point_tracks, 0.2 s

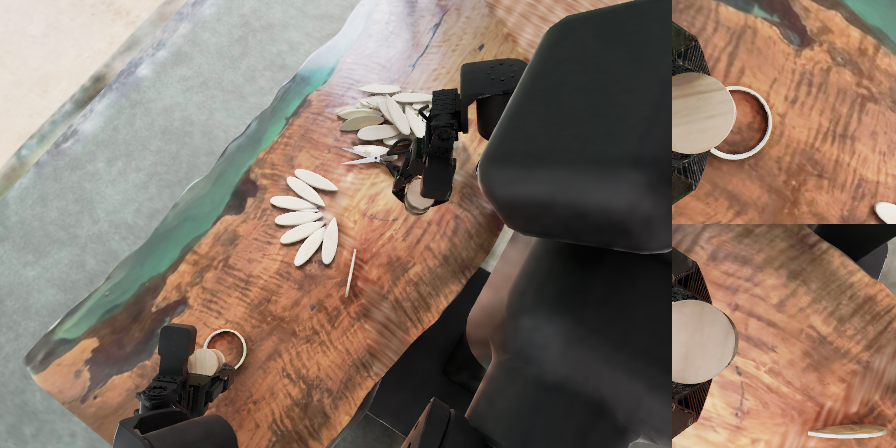R 175 -47 978, -4 55 83, -99 -15 5, 56. L -245 275 884, 3 -3 100, 99 11 -3, 53. Camera 985, 0 -27 -96
0: (429.0, 165.3, 0.878)
1: (434.9, 204.6, 0.976)
2: (399.7, 199.4, 0.980)
10: (187.8, 389.3, 0.765)
11: (228.5, 367.4, 0.883)
12: (191.5, 362.9, 0.886)

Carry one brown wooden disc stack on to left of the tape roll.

0: (408.0, 181.3, 0.873)
1: (409.5, 216.3, 0.974)
2: (393.4, 217.1, 0.973)
10: (157.8, 413.6, 0.754)
11: (190.5, 386.1, 0.874)
12: (173.8, 386.1, 0.874)
